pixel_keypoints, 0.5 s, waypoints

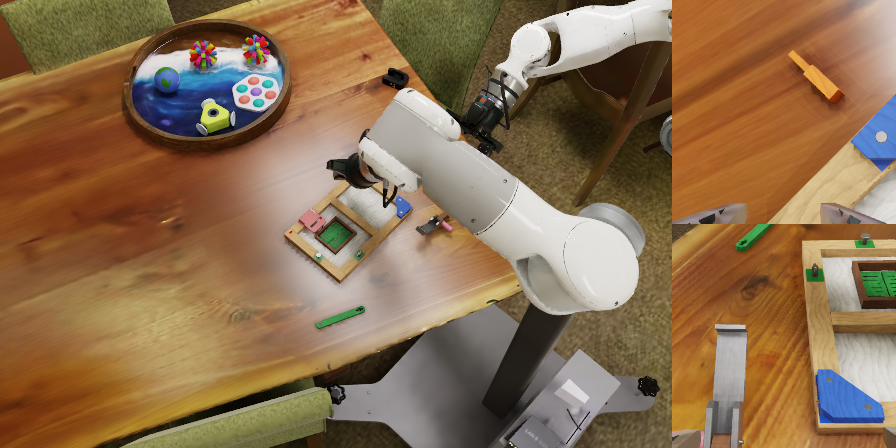R 242 -127 1334, -58 80 14, -73 -59 35, 63. L 16 -101 1388, -41 10 91, 91 15 39, 26. Camera 1204, 0 -51 -86

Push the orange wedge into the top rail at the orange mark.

R644345500627430499594397501 L546422517523420512510430512
